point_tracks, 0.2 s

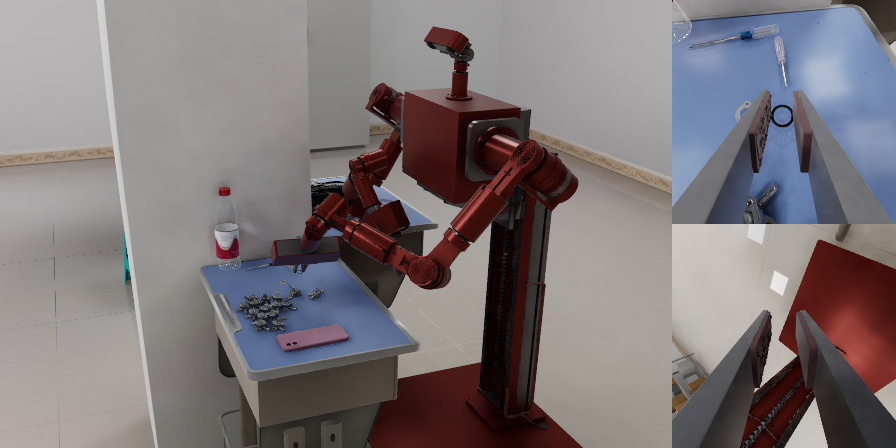R 174 121 1998, 40 91 -13, -55 35 76, 18. L -97 114 1965, -17 36 92, 98 -6 21, 15. Camera 830, 0 -94 -34
0: (382.9, 228.5, 2.014)
1: (405.5, 267.2, 1.984)
2: (396.8, 271.5, 2.013)
10: (305.4, 252.7, 1.855)
11: (305.8, 267.0, 1.969)
12: (292.5, 268.0, 1.961)

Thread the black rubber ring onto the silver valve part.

0: (382.0, 228.2, 2.013)
1: (404.3, 267.1, 1.982)
2: (395.7, 271.3, 2.011)
10: (312.0, 258.7, 1.831)
11: (309.3, 267.9, 1.948)
12: (297.9, 268.8, 1.941)
